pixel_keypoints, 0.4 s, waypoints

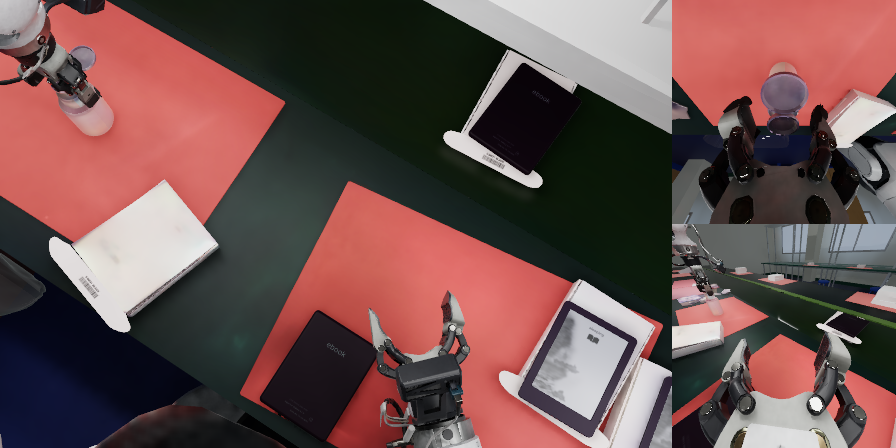R 93 98 844, -22 -95 20, 98 -22 5, 94. L -390 -201 979, 1 25 97, 86 49 -14, 74. Camera 1017, 0 -26 -97

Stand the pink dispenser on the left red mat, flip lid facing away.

R597759500527632500618600500 L192224483258312484204266485
